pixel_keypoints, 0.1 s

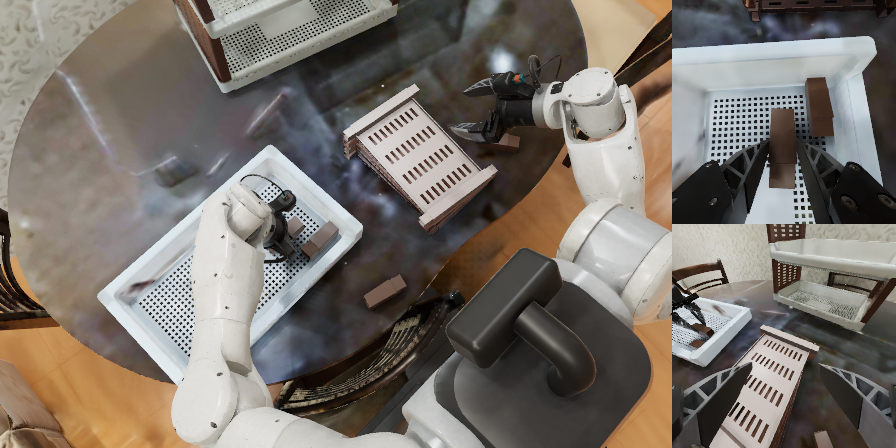R 246 -216 1168, -74 -8 66, 40 -85 34, 79. L -109 21 1231, 24 12 96, 68 69 -26, 30. Camera 1209, 0 -37 -93

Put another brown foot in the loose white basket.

R686329500617366499635301501 L443489508465505511459495505
